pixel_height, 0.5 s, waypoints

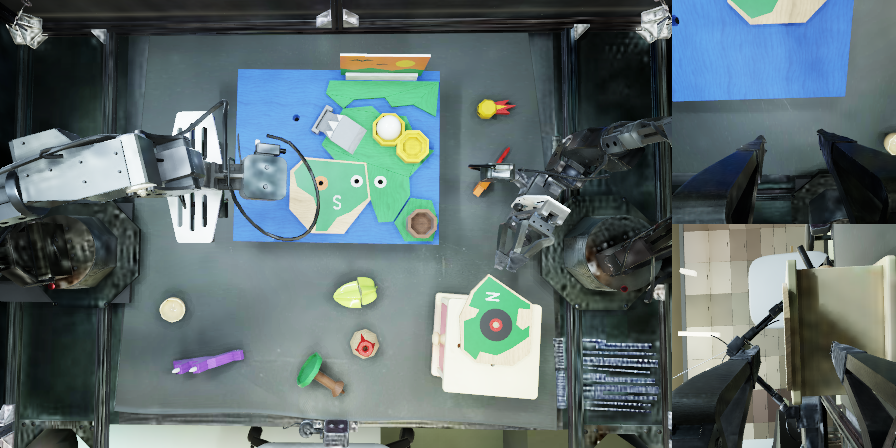R 260 751 -24, -57 1 -82, 1 100 0, 49. L -171 624 89, 11 99 4, 0 5 -100, 35. Camera 861, -2 100 5, 100 2 0

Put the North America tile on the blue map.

R493287115499500499501 L221184237500500500499
